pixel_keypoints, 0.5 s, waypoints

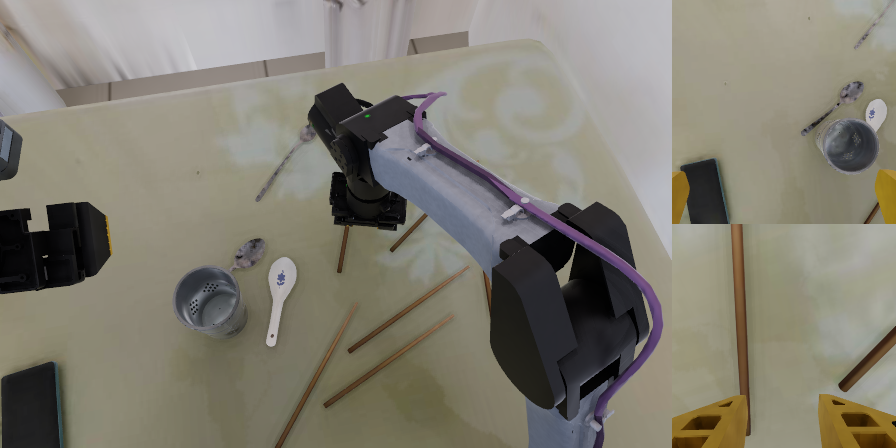R 45 -7 702, 2 34 94, 99 10 -6, 32. L -272 16 424, -3 -6 100, 99 -11 2, 93. Camera 698, 0 -40 -92

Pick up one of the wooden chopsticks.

R513447557496497544526504544
